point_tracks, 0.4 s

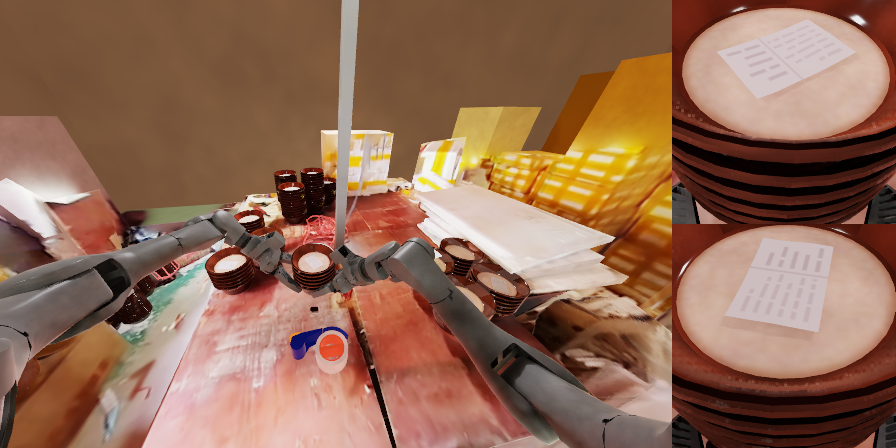R -40 225 710, -54 41 74, 62 -40 67, 120. L -138 205 735, 69 60 41, 6 51 -86, 120. Base. Camera 643, 0 -86 -51
0: (343.6, 277.3, 0.622)
1: (312.5, 295.7, 0.663)
2: (336.9, 273.0, 0.757)
10: (275.5, 260.4, 0.686)
11: (298.6, 291.2, 0.675)
12: (302.3, 264.0, 0.795)
base: (0.000, 0.000, 0.000)

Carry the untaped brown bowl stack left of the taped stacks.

0: (343.6, 277.3, 0.622)
1: (312.6, 295.6, 0.664)
2: (336.9, 273.0, 0.757)
10: (275.5, 260.5, 0.686)
11: (298.6, 291.1, 0.675)
12: (302.3, 264.2, 0.794)
base: (0.000, 0.002, -0.039)
